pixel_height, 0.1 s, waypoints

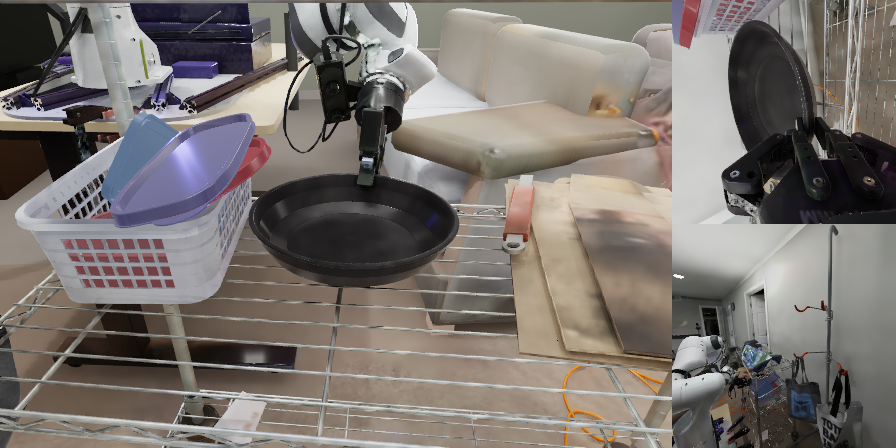R 44 251 569, -19 57 -80, 11 82 56, 17. Camera 285, 0 49 87, 100 -1 0

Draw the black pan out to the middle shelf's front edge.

R364177040498500499495
